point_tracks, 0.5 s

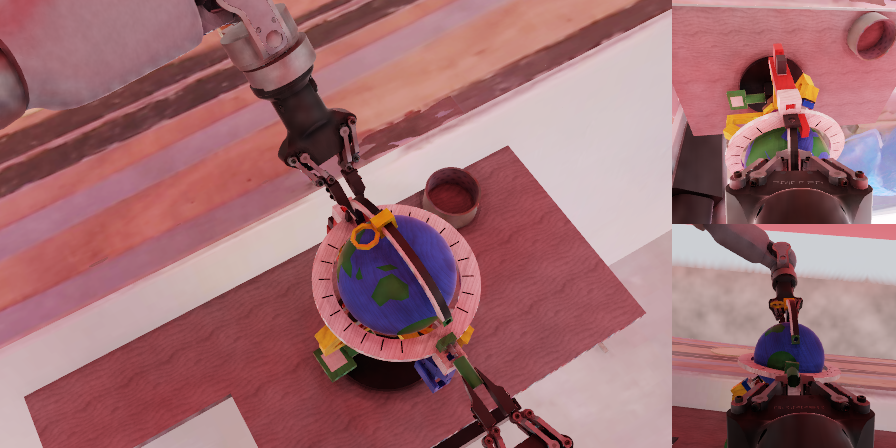R 149 169 768, -53 -77 37, 85 -51 14, 15. L 25 -18 823, 44 75 50, 82 -56 12, 12. Camera 882, 0 -46 -89
0: (543.5, 479.6, 0.724)
1: (460.3, 388.9, 0.766)
2: (486.6, 371.4, 0.771)
10: (310.1, 124.8, 0.764)
11: (368.7, 201.2, 0.825)
12: (346.4, 216.6, 0.822)

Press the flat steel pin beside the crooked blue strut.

0: (543.5, 479.6, 0.724)
1: (465.9, 385.1, 0.767)
2: (481.0, 375.1, 0.769)
10: (319.3, 132.0, 0.752)
11: (366.3, 207.7, 0.826)
12: (352.1, 217.0, 0.823)
